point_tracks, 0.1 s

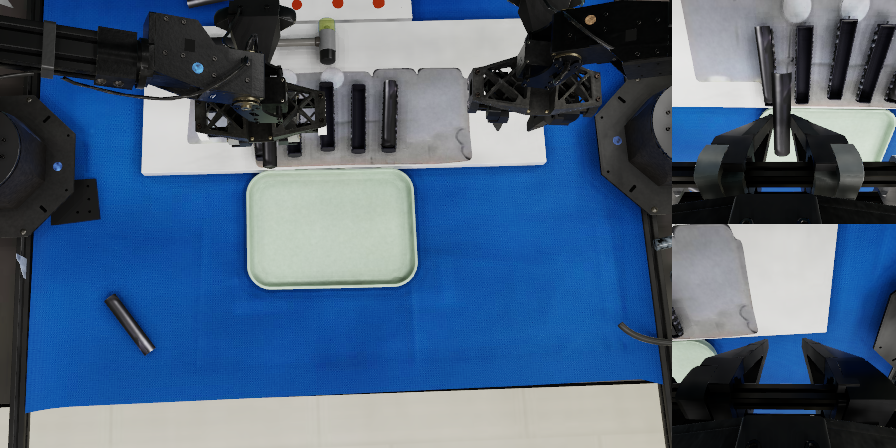R 236 -139 871, 1 22 97, 100 4 -1, 36. L -87 -118 857, 0 11 99, 100 -5 0, 16. Camera 925, 0 -19 -98
0: (543.2, 78.1, 0.754)
1: (494.6, 117.3, 0.871)
2: (537.2, 118.9, 0.870)
10: (257.8, 106.5, 0.738)
11: (282.7, 132.2, 0.857)
12: (254.8, 133.5, 0.857)

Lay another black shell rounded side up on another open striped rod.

0: (543.3, 78.2, 0.754)
1: (494.7, 117.4, 0.871)
2: (537.1, 118.9, 0.871)
10: (256.2, 107.7, 0.749)
11: (273.1, 132.4, 0.869)
12: (257.9, 133.3, 0.868)
